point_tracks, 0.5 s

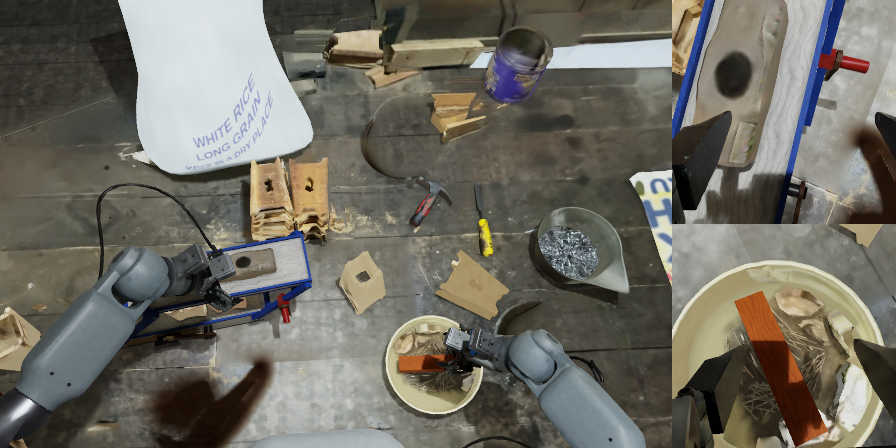R 251 296 1322, -43 15 89, 35 -88 32, 69. L -225 131 1236, 40 14 90, 42 85 -32, 85. Camera 1494, 1 -43 -90
0: (474.7, 351.3, 1.215)
1: (436.1, 366.4, 1.308)
2: (447.1, 330.7, 1.336)
10: (201.2, 280.3, 1.127)
11: (243.4, 304.2, 1.219)
12: (226.2, 262.5, 1.252)

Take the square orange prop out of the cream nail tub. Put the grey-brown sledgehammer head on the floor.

0: (484.0, 348.3, 1.233)
1: (456.3, 376.4, 1.317)
2: (453.5, 339.2, 1.353)
10: (201.5, 240.0, 1.141)
11: (231.2, 280.5, 1.223)
12: (230.1, 237.2, 1.267)
